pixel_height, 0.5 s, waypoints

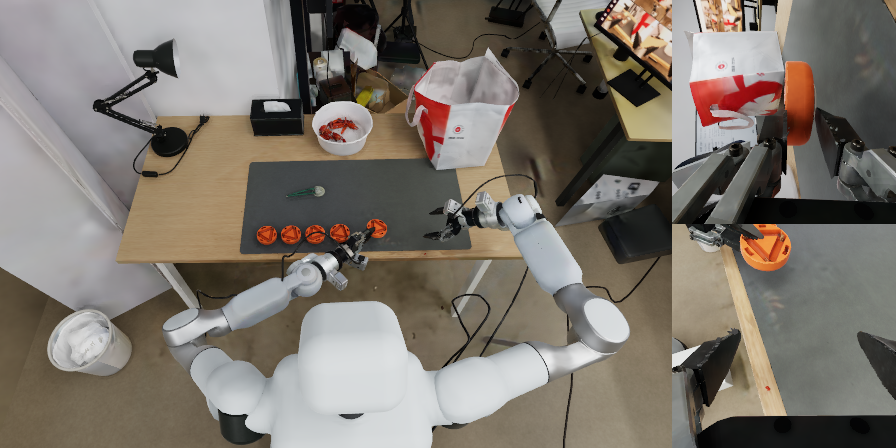R 280 1137 666, -70 67 24, 33 0 94, 88. L 107 1183 670, 70 21 68, -15 98 -15, 24. Camera 1262, -1 86 51, 100 1 0

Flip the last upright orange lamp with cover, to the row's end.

R427225125500500500501 L363233049486488513493
